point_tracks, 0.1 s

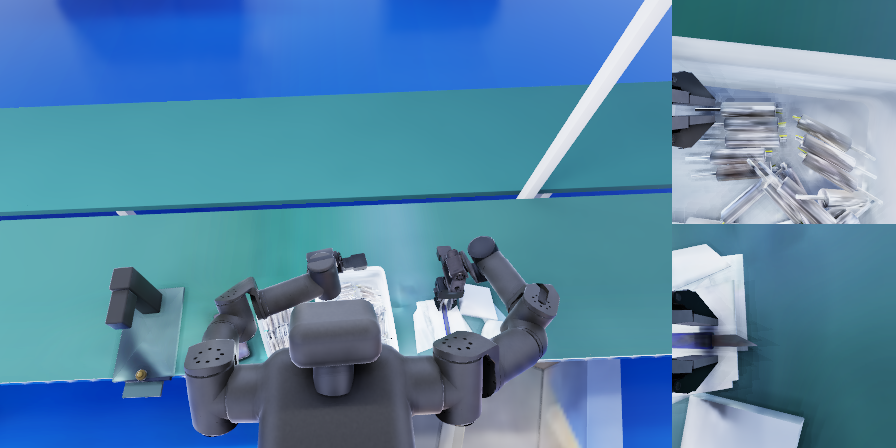R 363 273 1311, 2 73 69, 100 -3 1, 27. L -14 216 1349, 9 51 86, 20 83 -52, 9. Camera 1290, -2 -52 -85
0: (450.8, 283.1, 1.228)
1: (437.2, 305.7, 1.310)
2: (451.3, 305.2, 1.311)
10: (328.0, 272.6, 1.247)
11: (332.6, 290.5, 1.342)
12: (331.0, 282.8, 1.357)

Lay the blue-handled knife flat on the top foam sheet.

0: (451.0, 283.0, 1.227)
1: (436.8, 305.5, 1.310)
2: (452.2, 305.0, 1.310)
10: (327.8, 273.6, 1.256)
11: (332.3, 291.4, 1.351)
12: (330.7, 283.8, 1.365)
